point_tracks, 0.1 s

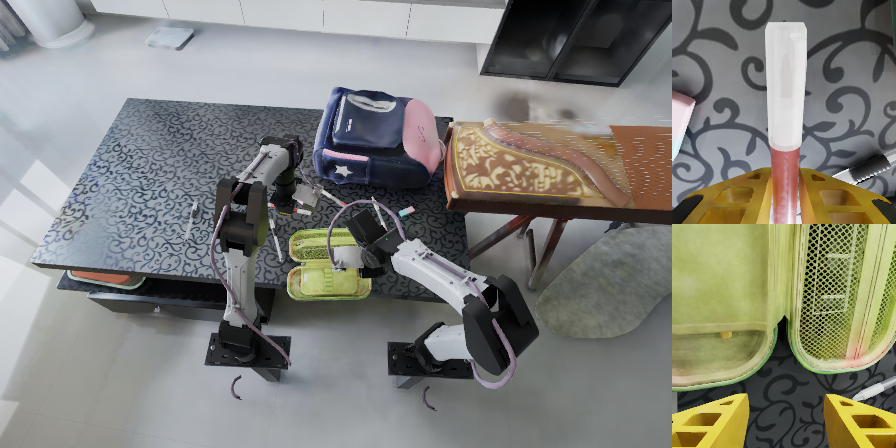R 80 95 935, -11 19 98, -8 -98 18, 39. L -141 -48 1060, -1 56 83, -24 80 -55, 12. Camera 936, -1 -52 -86
0: (375.8, 255.2, 0.818)
1: (367.1, 270.7, 0.930)
2: (364.9, 248.8, 0.940)
10: (285.1, 181.7, 0.960)
11: (287.8, 212.1, 1.051)
12: (291.1, 204.0, 1.068)

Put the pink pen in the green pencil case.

0: (382.7, 237.4, 0.835)
1: (373.9, 257.5, 0.944)
2: (369.3, 236.9, 0.957)
10: (288.8, 177.9, 0.913)
11: (292.6, 206.6, 1.011)
12: (294.4, 201.1, 1.021)
